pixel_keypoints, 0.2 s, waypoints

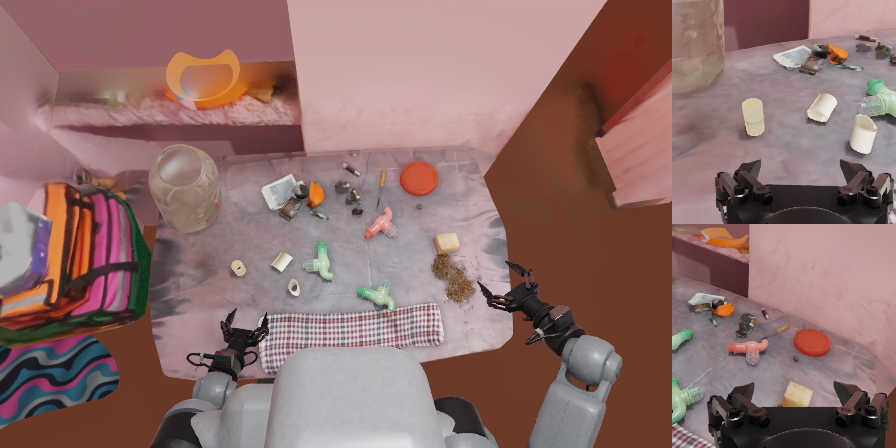R 400 124 1105, -38 -48 79, 83 -55 6, 89. L -246 255 1257, 11 -53 84, 99 13 -5, 89. Camera 1355, 1 -36 -93

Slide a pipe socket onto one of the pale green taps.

R681591498630574500662532497
